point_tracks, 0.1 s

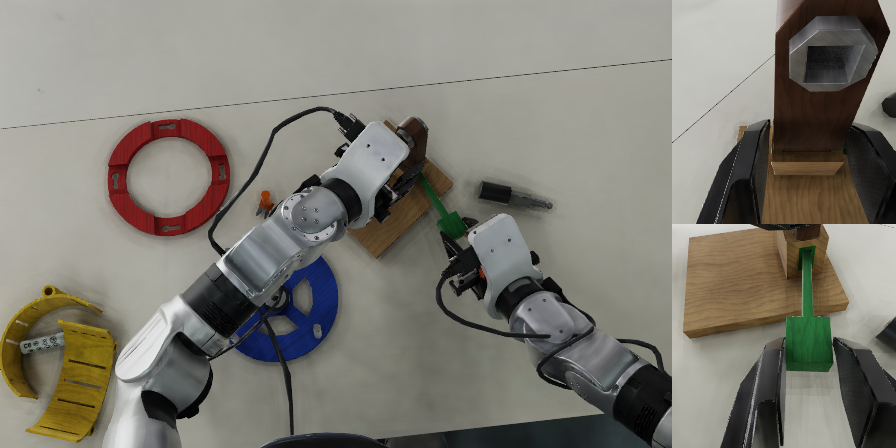R 133 9 910, -44 -59 68, 85 -51 12, 24. L 75 -78 902, 62 -48 62, 70 70 -16, 39. Camera 919, 0 -26 -97
0: (522.2, 304.0, 0.829)
1: (440.4, 242.7, 0.907)
2: (473.7, 222.4, 0.912)
10: (336.7, 204.0, 0.827)
11: (424.2, 171.4, 0.897)
12: (385.4, 134.3, 0.907)

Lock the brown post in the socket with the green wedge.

0: (532.3, 293.7, 0.831)
1: (451.4, 234.5, 0.909)
2: (465.5, 223.7, 0.912)
10: (336.0, 205.7, 0.831)
11: (408.7, 163.1, 0.907)
12: (395.8, 150.6, 0.910)
